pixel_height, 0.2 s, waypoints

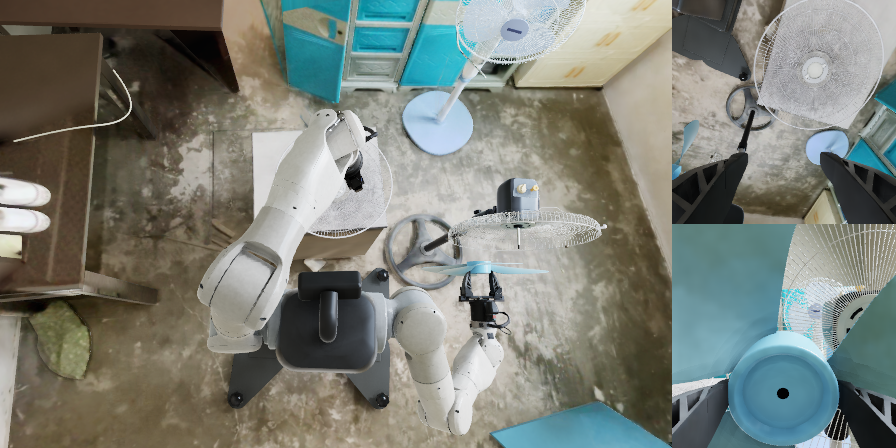R 549 1205 187, -1 -10 99, 100 5 2, 71. L 98 869 385, 21 96 18, -40 -8 91, 55. Camera 1409, 6 96 27, 100 -7 0

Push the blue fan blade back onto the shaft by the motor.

R489274199499503498460 L352171540500500500501
